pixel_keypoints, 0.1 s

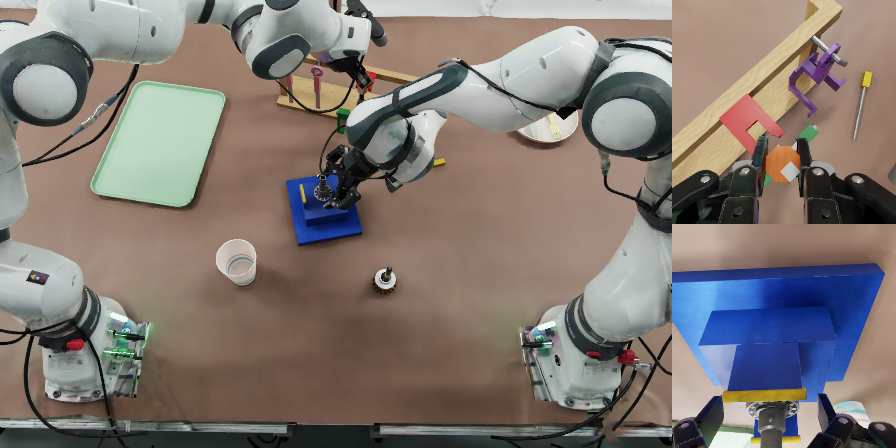R -30 -76 1166, -64 44 63, 19 88 -42, 77. L 64 -331 1116, 43 14 89, 51 78 -36, 22. Camera 1100, 2 -44 -90

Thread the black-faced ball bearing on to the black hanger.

R521414501485437493490468507 L507247501531287505526278498
